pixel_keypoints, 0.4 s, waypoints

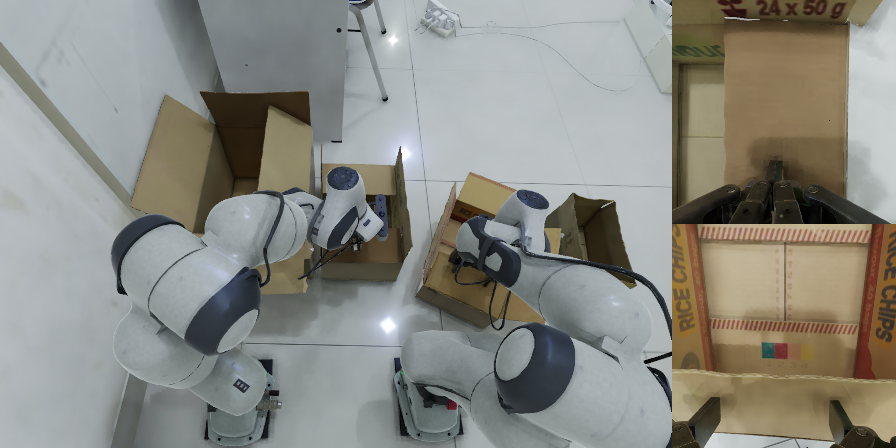R 381 153 1085, -9 59 80, 90 38 -18, 88. L 63 50 1126, 14 44 89, 2 90 -44, 1. Camera 1165, 2 -47 -88

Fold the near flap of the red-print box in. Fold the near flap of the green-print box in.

R646554544613575539648597539 L520493516522522516522517513
